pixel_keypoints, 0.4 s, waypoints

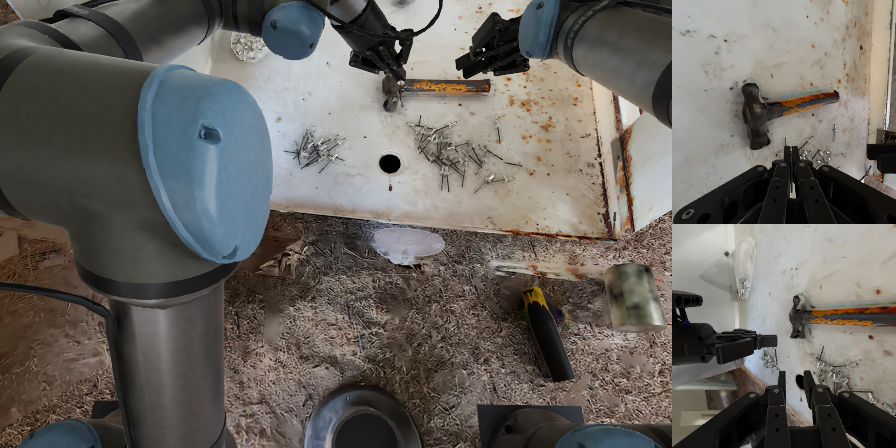R 229 -276 765, -73 25 63, 68 30 67, 24. L 119 -282 819, 57 35 75, 81 -10 -57, 4. Camera 750, -1 -38 -92

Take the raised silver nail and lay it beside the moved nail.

R699212500 L550207503598255483590262482
